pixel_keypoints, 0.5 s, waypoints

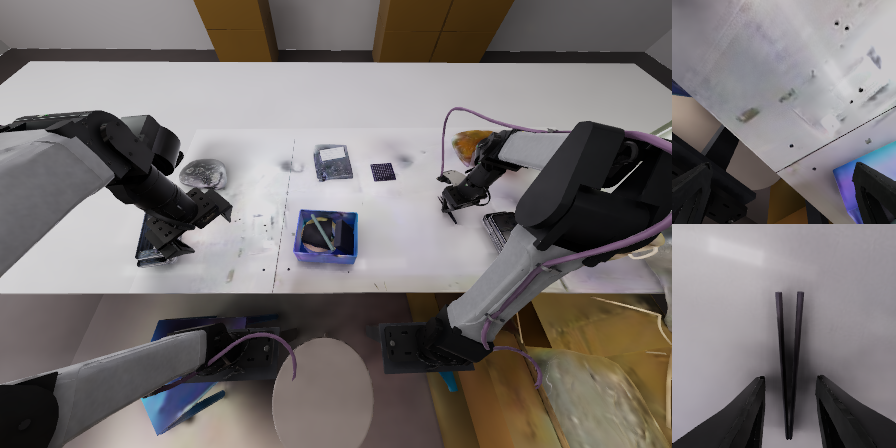R 368 -52 628, -2 45 89, 96 -25 15, 31. L -281 20 429, -2 45 89, 62 -69 37, 89. Camera 550, 2 -44 -90

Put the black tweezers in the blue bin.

R637441500610477504616475496 L333470500395487503351543497
